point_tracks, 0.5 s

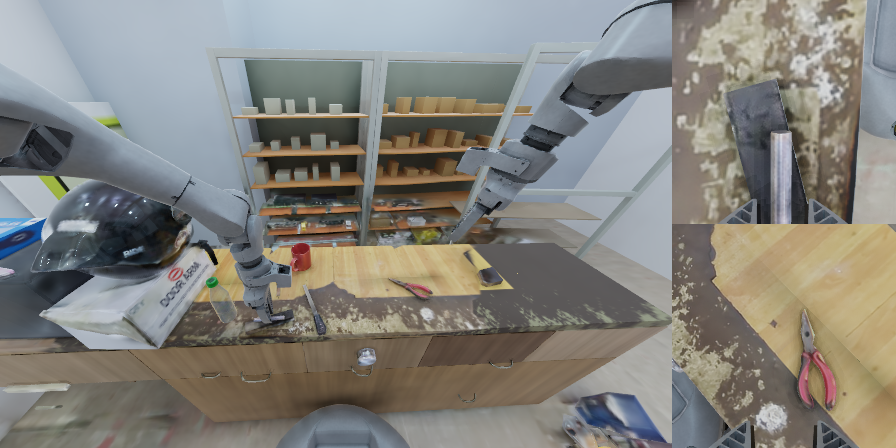R 324 24 521, -20 72 66, 64 -42 65, 32. L -219 298 630, 0 85 53, 11 53 -84, 24. Base. Camera 636, 0 -84 -54
0: (488.7, 196.6, 0.442)
1: (454.1, 237.4, 0.504)
2: (458.7, 228.8, 0.538)
10: (261.3, 291.2, 0.565)
11: (267.5, 321.9, 0.611)
12: (270.0, 309.5, 0.648)
base: (0.000, 0.000, 0.000)

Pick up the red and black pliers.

0: (488.8, 196.6, 0.442)
1: (454.1, 237.5, 0.504)
2: (458.8, 228.7, 0.539)
10: (256.1, 273.2, 0.529)
11: (262.4, 310.7, 0.566)
12: (266.8, 291.5, 0.622)
